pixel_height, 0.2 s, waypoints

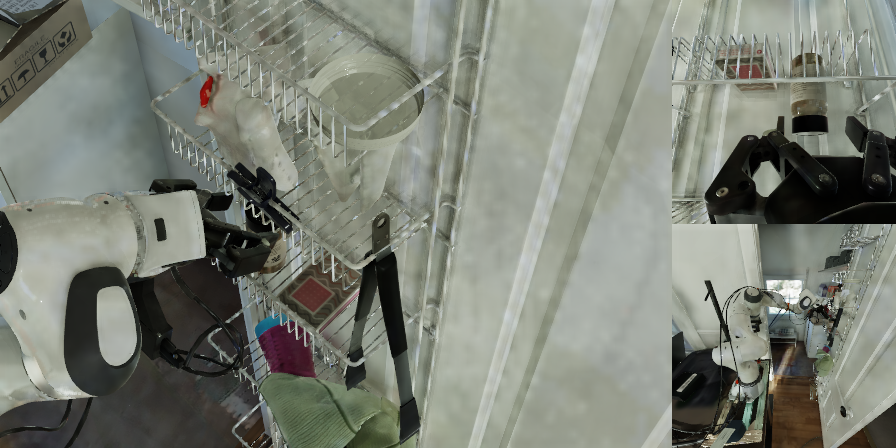R -95 891 628, 56 63 54, -70 1 71, 70. Camera 1227, 0 82 57, 100 0 0

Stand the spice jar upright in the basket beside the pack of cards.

R219229367499500501501
